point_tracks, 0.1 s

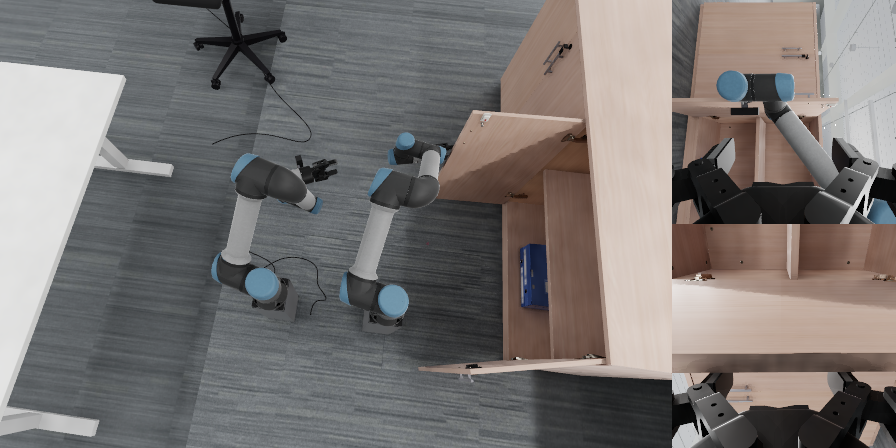R 549 -337 1891, 100 -8 3, 0 34 94, 85. L -1 -246 1723, 95 -29 10, 0 -33 -94, 85. Camera 2183, 0 -33 -94
0: (427.2, 154.5, 1.887)
1: (455.6, 146.7, 1.842)
2: (449.4, 158.0, 1.940)
10: (308.9, 174.6, 1.711)
11: (335.6, 160.9, 1.673)
12: (335.7, 172.3, 1.772)

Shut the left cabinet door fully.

0: (428.8, 173.4, 1.849)
1: (458.1, 168.1, 1.800)
2: (451.7, 178.3, 1.899)
10: (308.9, 174.5, 1.711)
11: (335.6, 160.9, 1.673)
12: (335.7, 172.3, 1.772)
